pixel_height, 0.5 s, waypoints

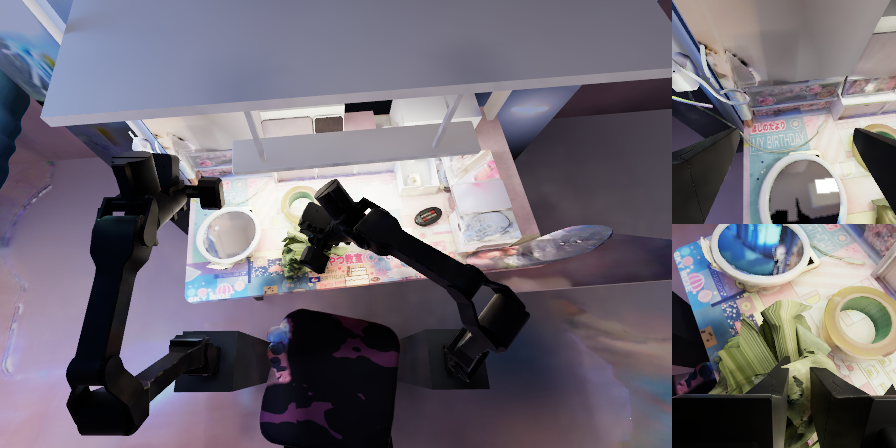R -54 769 292, -58 79 21, 36 2 93, 7. L -308 632 362, 2 65 76, 100 1 -3, 86. Camera 902, 1 92 38, 100 -1 0

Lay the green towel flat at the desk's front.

R320237108498500495493 L189181270500500500500
